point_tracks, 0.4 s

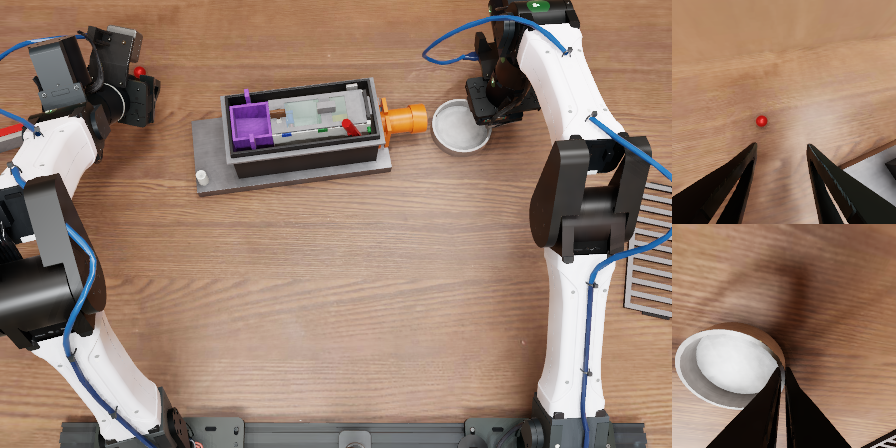R 247 -165 975, 0 34 94, 98 -17 6, 5. L -301 -215 932, 16 -45 88, 98 21 -7, 51. Camera 895, 1 -31 -95
0: (510.2, 79.4, 0.862)
1: (482.5, 122.5, 0.974)
2: (497.7, 120.0, 0.975)
10: (100.1, 105.9, 0.827)
11: (161.5, 88.2, 0.930)
12: (117.4, 79.3, 0.935)

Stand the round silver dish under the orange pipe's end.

0: (512.7, 75.5, 0.852)
1: (485.2, 117.9, 0.965)
2: (497.4, 116.2, 0.966)
10: (104.3, 87.5, 0.836)
11: (156.6, 76.2, 0.947)
12: (112.1, 73.7, 0.948)
